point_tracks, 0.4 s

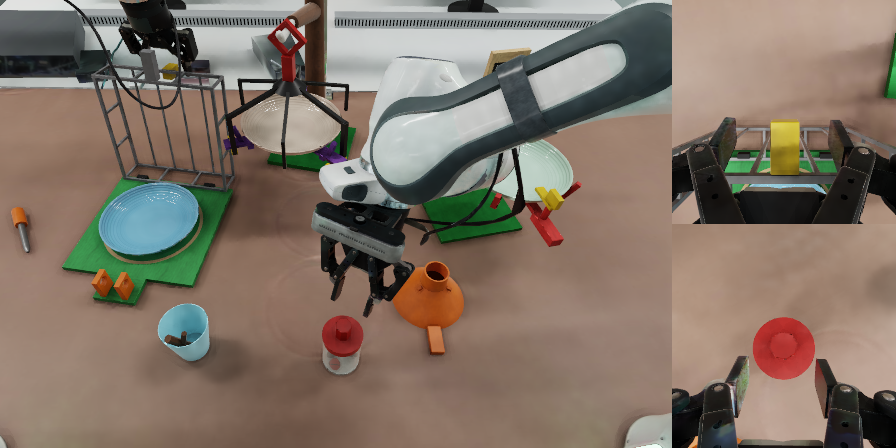R 24 115 653, -22 87 44, -88 -37 29, 48. L -347 -325 916, 0 49 87, 99 13 -7, 69. Camera 728, 3 -65 -76
0: (372.7, 231.4, 0.600)
1: (372.4, 309.7, 0.643)
2: (332.3, 290.6, 0.663)
10: (151.0, 19.0, 0.812)
11: (192.2, 72.5, 0.913)
12: (151.5, 68.1, 0.919)

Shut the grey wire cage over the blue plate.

0: (372.7, 231.4, 0.600)
1: (372.4, 309.6, 0.643)
2: (332.4, 290.6, 0.663)
10: (150.1, 19.1, 0.808)
11: (182.4, 71.8, 0.910)
12: (160.0, 69.4, 0.914)
